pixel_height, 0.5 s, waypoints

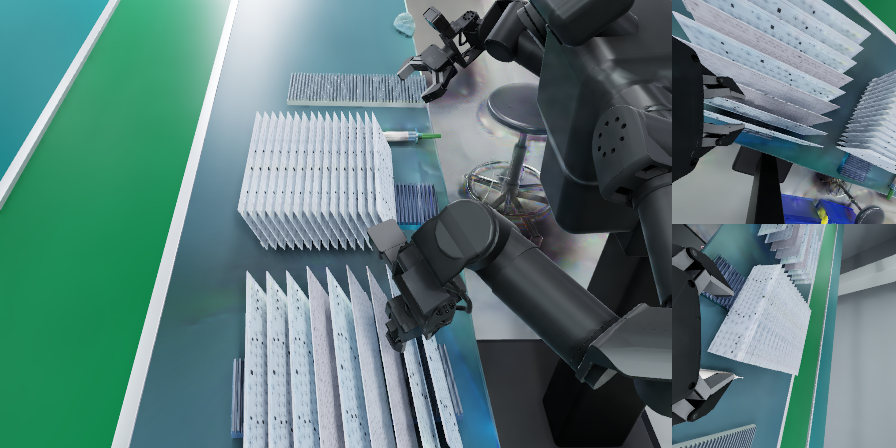R 169 790 1325, -74 57 -34, -41 1 91, 107. L 123 811 626, 2 96 29, 90 -14 41, 40. Camera 983, 0 67 74, 100 0 0

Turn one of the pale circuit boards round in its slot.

L396333151478546467483
